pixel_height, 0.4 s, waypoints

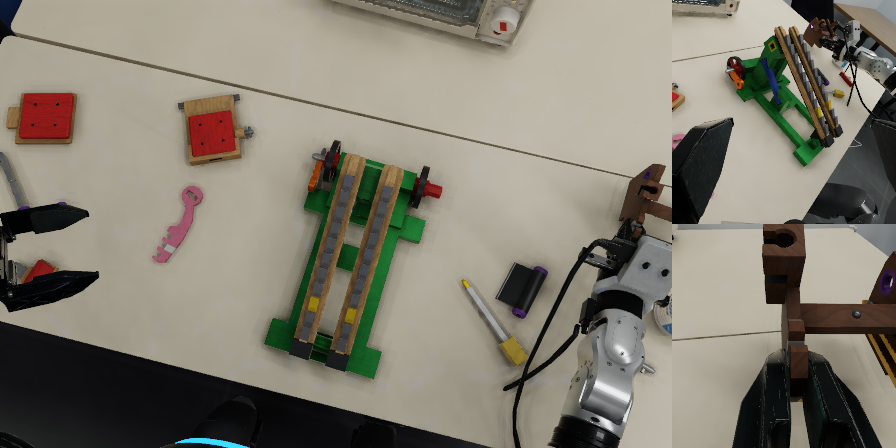R 354 742 195, 35 27 90, 93 0 -37, 7. L -241 590 138, 93 25 27, 36 -46 -81, 81. Camera 808, 0 97 26, 100 0 0

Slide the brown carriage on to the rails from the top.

R620216086509489503493 L099250198501505496501
